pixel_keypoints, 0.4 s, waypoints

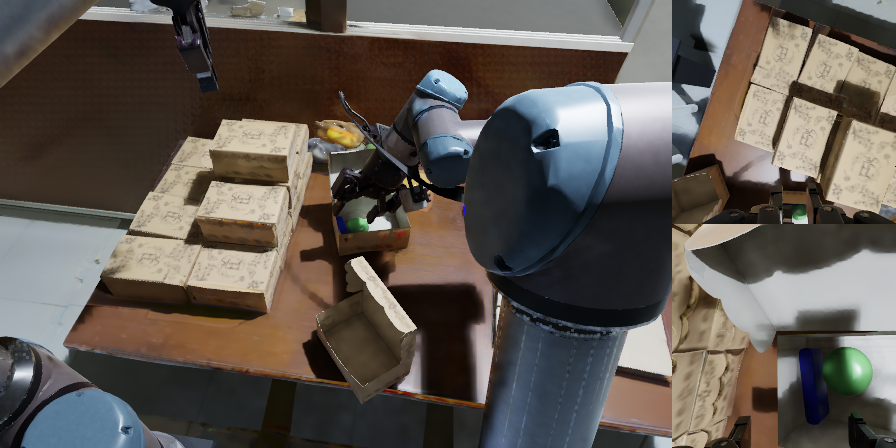R 34 -17 915, -45 64 63, 88 21 42, 73. L -181 -206 647, 8 66 75, -19 -73 66, 20. Camera 764, -1 -67 -74

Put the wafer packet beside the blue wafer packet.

R546426500496482500533495498 L345153499373271502373295497
